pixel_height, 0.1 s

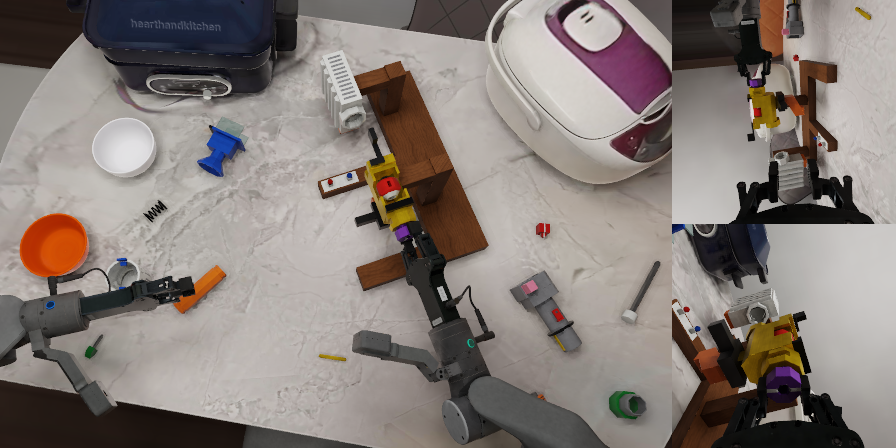R 111 766 227, -32 1 95, 24 -97 9, 30. L -222 778 154, 95 17 27, -17 99 -4, 28. Camera 949, 0 95 31, 100 0 0

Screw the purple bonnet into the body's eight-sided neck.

R411237183489500533470 L183288172500500500501
